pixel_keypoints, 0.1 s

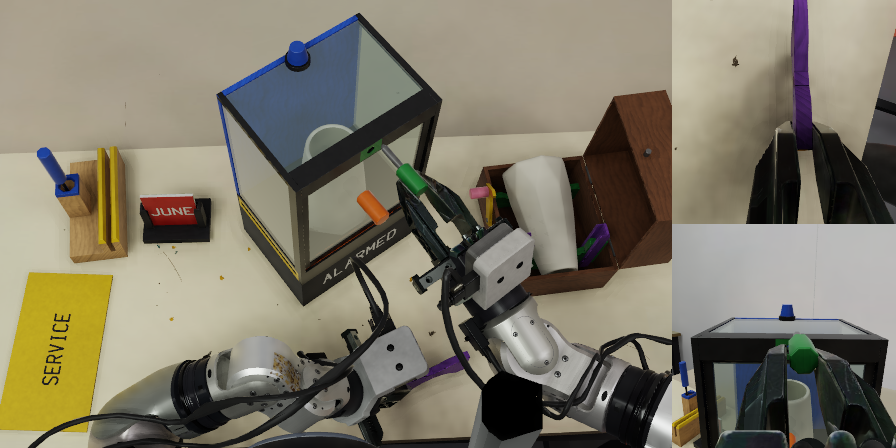R 68 -33 674, -56 -82 11, 81 -53 24, 13. L 71 171 842, 62 10 78, 39 82 -41, 7. Camera 875, 1 -44 -90

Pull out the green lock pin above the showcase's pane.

R652569458553412489572394485 L499751507571750509564725505
